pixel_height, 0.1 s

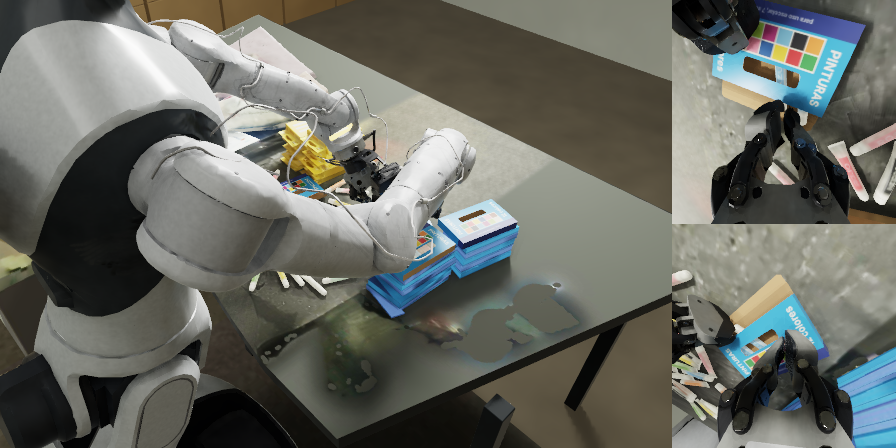R 175 816 926, -9 92 37, 92 23 -33, 0. L 97 827 968, 44 85 -29, -81 23 -54, 0. Camera 844, 0 67 74, 100 0 0

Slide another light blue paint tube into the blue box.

R415218028 L379211016499499500500
